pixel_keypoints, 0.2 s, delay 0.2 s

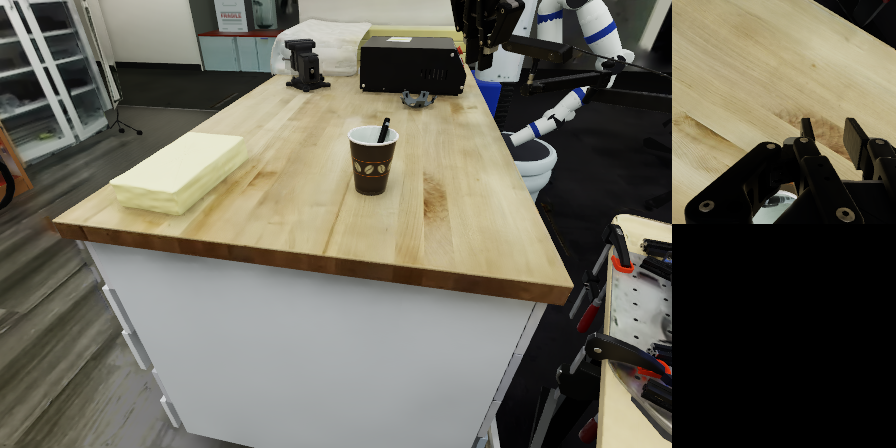R 222 -258 552, 20 68 70, 31 64 -70, 30. Camera 333, -1 -82 -57

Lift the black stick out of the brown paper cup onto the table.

R616132489603251494626266490
